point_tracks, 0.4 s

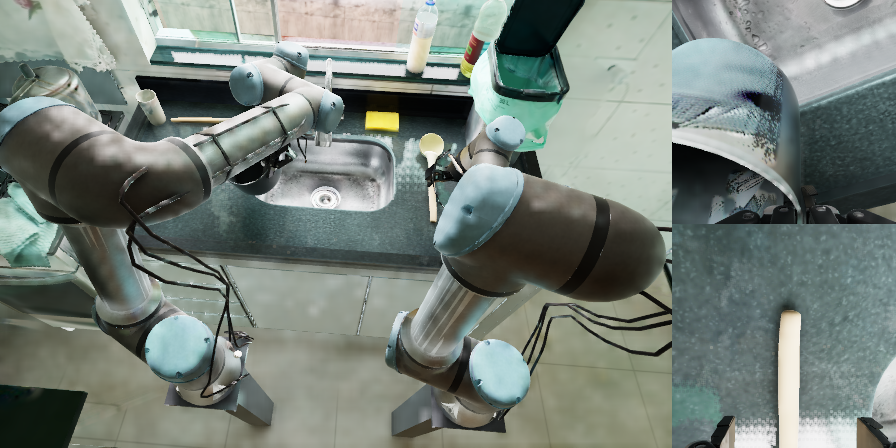R 301 -106 1102, -17 27 95, -98 -16 -13, 85. L -177 -137 1027, -27 73 63, 88 46 -15, 8. Camera 968, 2 -52 -85
0: (463.9, 169.4, 0.988)
1: (460.9, 189.7, 1.109)
2: (425.6, 183.1, 1.095)
10: (276.2, 131.4, 0.951)
11: (272.8, 174.0, 1.025)
12: (263.8, 169.4, 1.029)

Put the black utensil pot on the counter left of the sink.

0: (463.9, 169.4, 0.988)
1: (461.0, 189.7, 1.109)
2: (425.6, 183.1, 1.095)
10: (238.7, 119.4, 1.017)
11: (227.6, 161.1, 1.069)
12: (222.4, 157.1, 1.074)
